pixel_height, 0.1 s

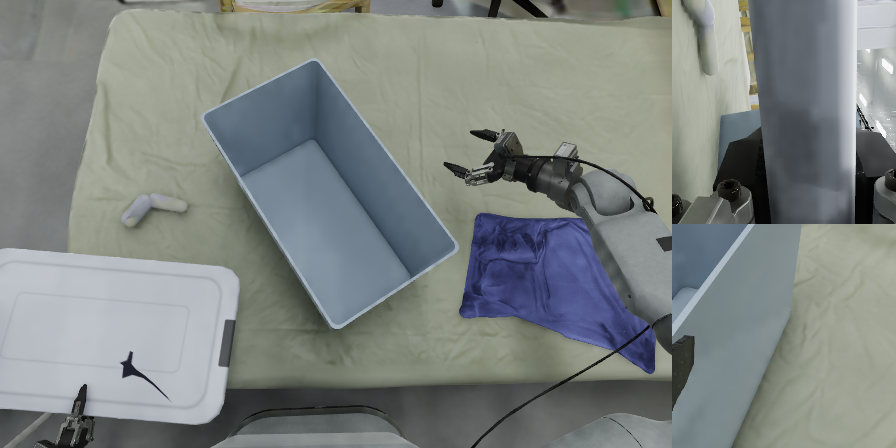R 293 874 487, -68 47 56, 63 -1 78, 100. L -504 1101 -2, 9 -2 100, -1 -100 -2, 22. Camera 1267, 4 94 33, 100 -4 0

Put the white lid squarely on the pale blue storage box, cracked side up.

R457148393500500500501 L073375239507502500478
